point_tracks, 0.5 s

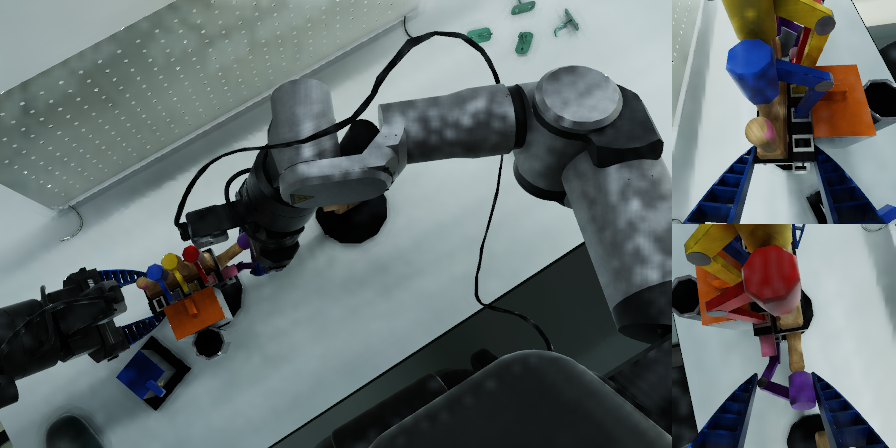R -118 36 900, -34 41 85, -32 -90 31, 54. L -263 104 903, 65 -20 73, 44 89 -15, 54. Camera 1055, 0 -20 -98
0: (274.2, 213.5, 0.799)
1: (259.5, 273.9, 0.889)
2: (245.1, 226.2, 0.911)
10: (68.6, 324.1, 0.815)
11: (160.2, 321.3, 0.898)
12: (139.7, 274.2, 0.909)

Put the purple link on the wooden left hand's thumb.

0: (270.9, 217.1, 0.804)
1: (256.2, 275.4, 0.894)
2: (242.7, 230.9, 0.916)
10: (68.4, 324.0, 0.815)
11: (158.8, 318.5, 0.898)
12: (140.6, 276.7, 0.908)
